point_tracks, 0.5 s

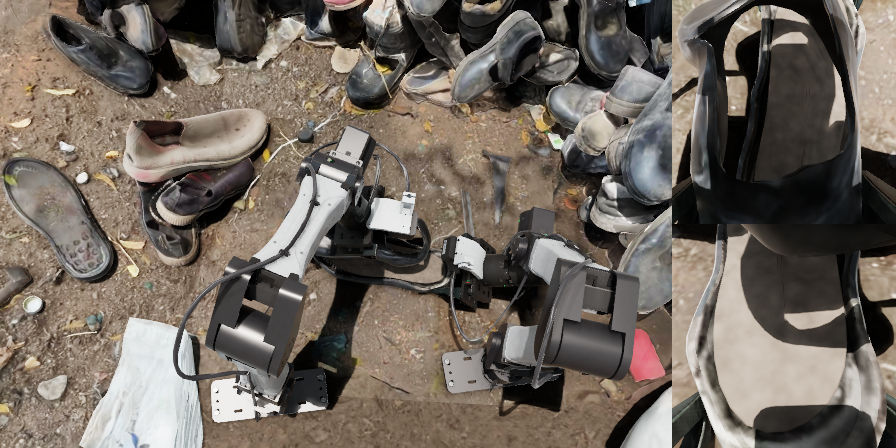R 198 90 1084, -77 8 64, 19 -92 34, 76. L 67 17 1020, 40 37 84, -15 93 -34, 75. Camera 1063, 0 -33 -94
0: (503.2, 270.0, 1.008)
1: (438.9, 296.7, 1.068)
2: (445.3, 247.9, 1.101)
10: (347.8, 206.7, 0.919)
11: (370.6, 259.3, 1.004)
12: (377.4, 208.6, 1.036)

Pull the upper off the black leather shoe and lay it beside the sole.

0: (503.0, 270.7, 1.009)
1: (440.5, 287.0, 1.077)
2: (444.2, 258.7, 1.096)
10: (313.7, 182.8, 0.918)
11: (346.2, 219.8, 1.013)
12: (342.9, 190.5, 1.031)
